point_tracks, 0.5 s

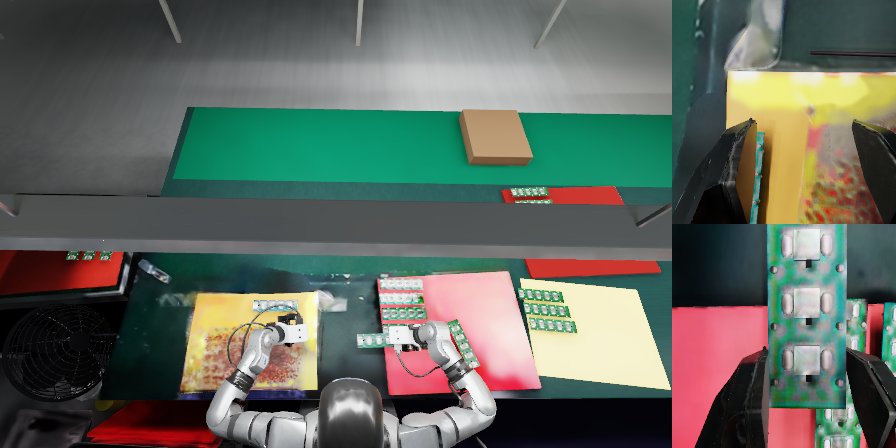R 197 362 1033, -42 40 82, -2 -90 43, 41. L -118 322 1046, 48 4 87, 11 99 -10, 54. Camera 1172, 1 -48 -88
0: (423.3, 335.0, 0.935)
1: (400.0, 350.1, 1.020)
2: (398.1, 329.7, 1.046)
10: (274.2, 335.5, 0.941)
11: (299.8, 337.7, 1.042)
12: (297.6, 313.8, 1.049)

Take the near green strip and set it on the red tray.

0: (459.5, 342.7, 0.959)
1: (432.4, 357.7, 1.038)
2: (429.5, 341.1, 1.062)
10: (269.3, 348.5, 0.981)
11: (278.8, 326.4, 1.101)
12: (276.7, 313.3, 1.076)
